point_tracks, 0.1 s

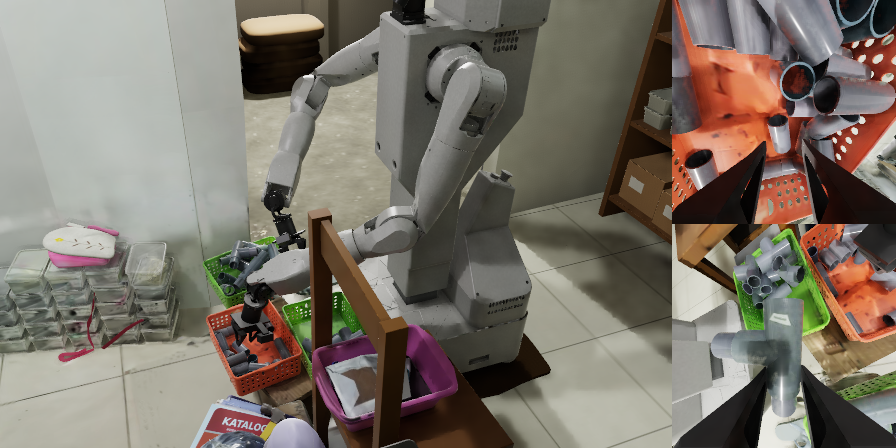R -120 122 1967, 34 94 5, -93 33 14, 38. L -278 354 1865, -26 85 46, -77 11 -63, 42. Base. Camera 1411, 0 -83 -56
0: (285.5, 226.9, 1.960)
1: (306.9, 259.0, 1.962)
2: (290.2, 264.9, 1.971)
10: (252.5, 309.6, 1.809)
11: (235.7, 342.8, 1.845)
12: (253.4, 338.2, 1.884)
base: (0.000, 0.000, 0.000)

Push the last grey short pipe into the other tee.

0: (285.5, 226.8, 1.960)
1: (301.4, 260.9, 1.965)
2: (295.7, 262.9, 1.968)
10: (255.7, 313.0, 1.808)
11: (237.6, 346.3, 1.841)
12: (255.1, 341.1, 1.885)
